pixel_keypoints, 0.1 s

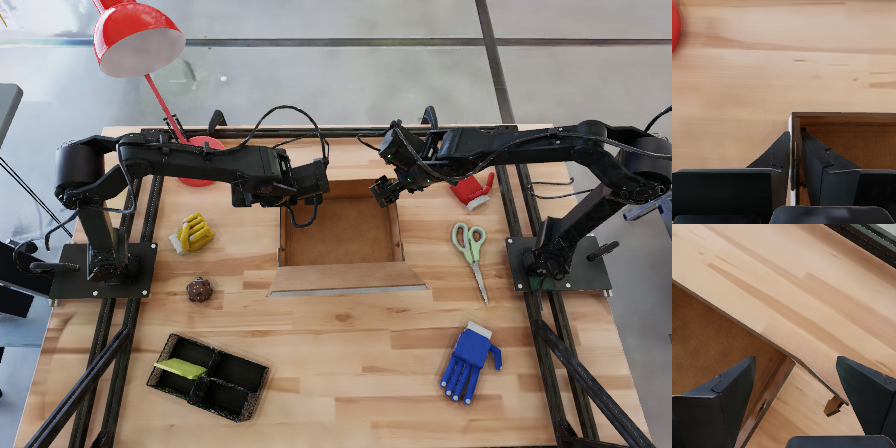R 135 -95 865, -26 4 97, 81 -53 23, 61. L -125 -69 861, -5 -5 100, 100 -3 5, 5. Camera 834, 1 -40 -92

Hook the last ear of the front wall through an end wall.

R583428508544455506573426508 L440452500449454500441455500
